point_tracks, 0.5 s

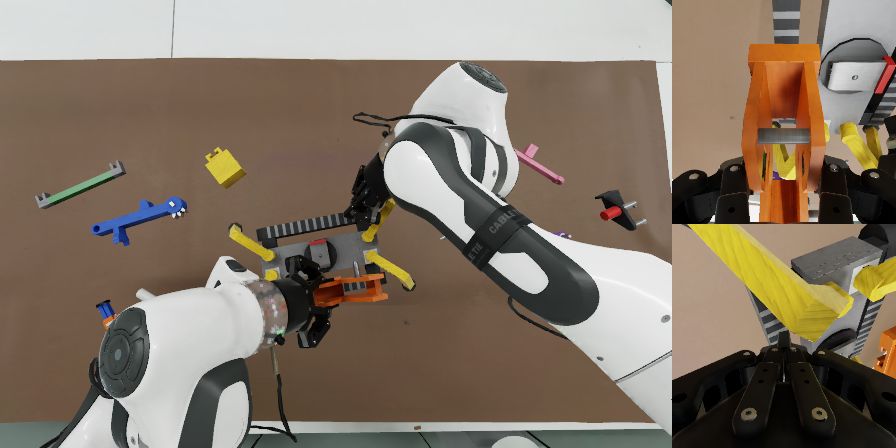R 29 -21 685, -44 47 77, 3 86 -51, 0. L -12 118 586, 49 4 87, -18 -97 14, 39. Camera 748, 0 -11 -99
0: (383.1, 179.3, 0.593)
1: (350.2, 209.1, 0.690)
2: (350.7, 217.7, 0.680)
10: (285.9, 305.4, 0.481)
11: (326.1, 276.1, 0.590)
12: (332.1, 310.8, 0.582)

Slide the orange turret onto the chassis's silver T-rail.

0: (383.1, 179.3, 0.593)
1: (350.2, 209.1, 0.690)
2: (350.7, 217.6, 0.680)
10: (272.4, 309.0, 0.503)
11: (325.8, 287.6, 0.596)
12: (327.9, 299.1, 0.594)
